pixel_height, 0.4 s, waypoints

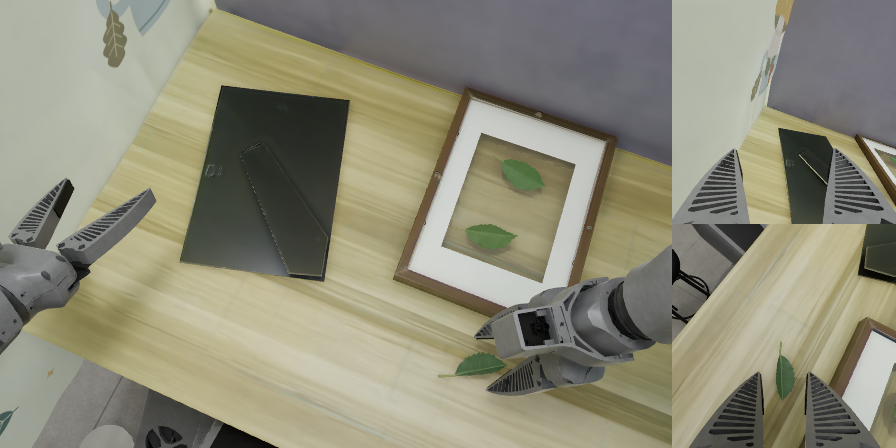R 199 775 111, -31 95 -5, -14 0 99, 57. L -283 675 298, 36 39 85, 92 -32 -25, 119. Camera 831, 0 93 36, 100 0 0

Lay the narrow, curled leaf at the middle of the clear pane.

R490366051500499500501
